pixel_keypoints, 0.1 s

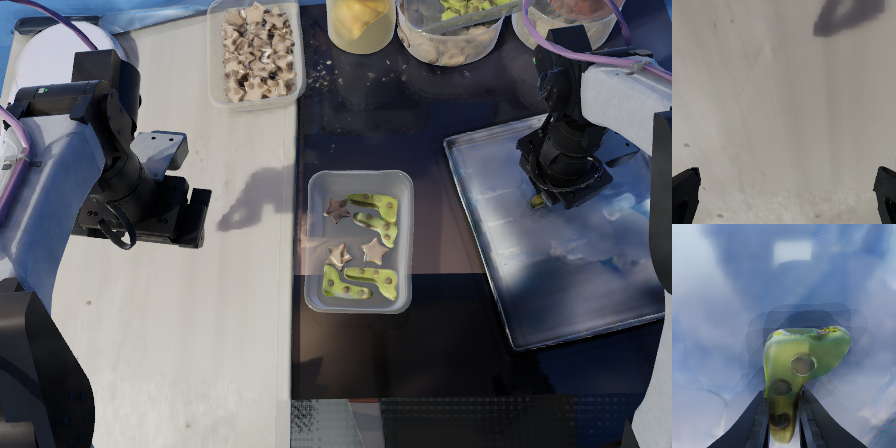R 272 -38 906, 7 42 91, 49 77 -40, 14. L -202 12 806, 8 41 91, 99 10 -13, 89. Camera 860, -8 -40 -91

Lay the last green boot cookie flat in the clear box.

R744344426711412435728439437 L286443500372523500277508500
